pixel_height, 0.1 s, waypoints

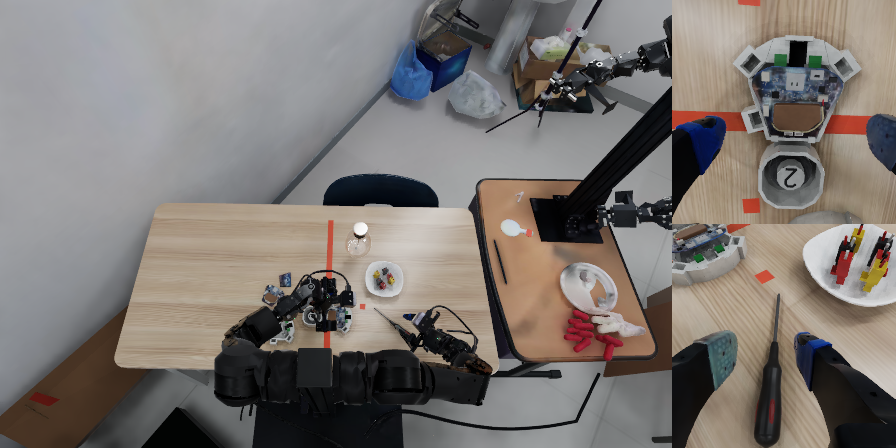R 206 1215 345, -68 45 57, 64 0 77, 36. L 1 1219 379, 33 94 1, 1 1 -100, 90. Camera 1291, 0 87 49, 100 -1 0

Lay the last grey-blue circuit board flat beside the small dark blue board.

R401321076500501500501 L336311072500506502501
